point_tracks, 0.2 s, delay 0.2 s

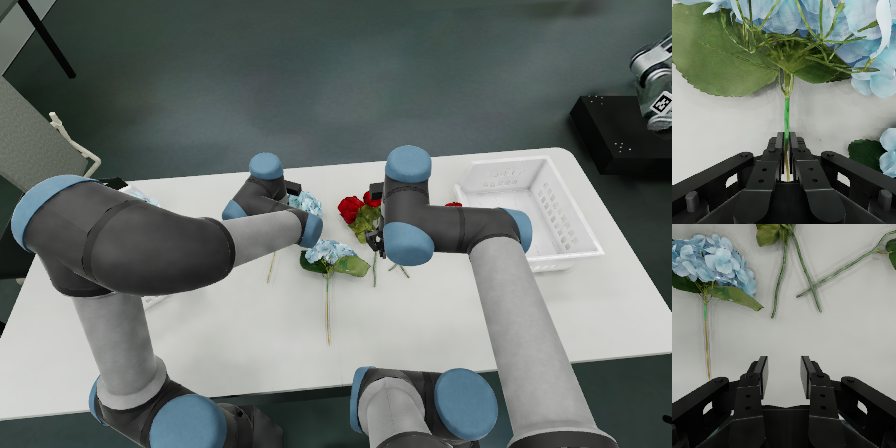R 129 61 865, 2 56 83, 99 -13 6, 30. L -162 29 1119, 1 58 82, 94 27 -20, 4. Camera 976, -2 -57 -82
0: (397.7, 220.9, 0.766)
1: (381.3, 252.0, 0.864)
2: (402.5, 249.0, 0.867)
10: (276.0, 209.1, 1.021)
11: (285.5, 234.7, 1.116)
12: (278.1, 232.5, 1.121)

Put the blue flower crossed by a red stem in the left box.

0: (349.8, 233.6, 0.811)
1: (339.3, 261.2, 0.910)
2: (359.8, 259.8, 0.911)
10: (244.8, 197.1, 0.963)
11: (253.9, 227.2, 1.054)
12: (249.6, 223.0, 1.062)
